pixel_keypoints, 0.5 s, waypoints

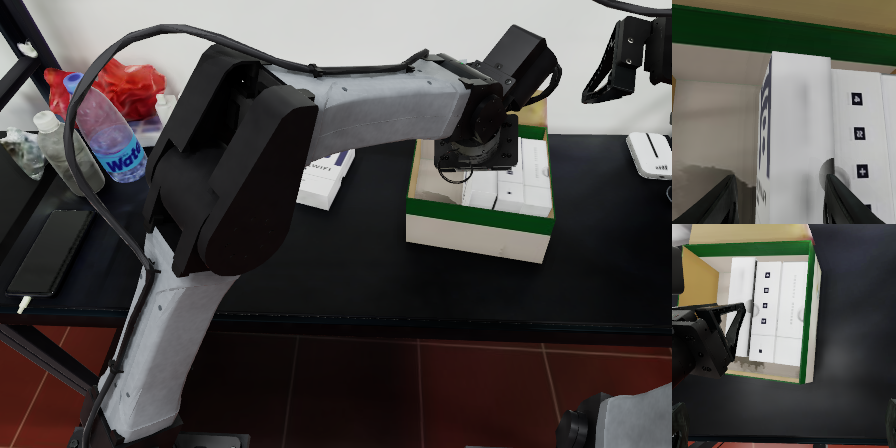R 310 -125 454, -12 16 98, 97 21 8, 98. L 205 -101 645, 32 4 95, 95 1 -32, 44. Camera 555, -3 -62 -78

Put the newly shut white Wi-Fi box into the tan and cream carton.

R891217501743297500850338502 L581335462640346443565344477
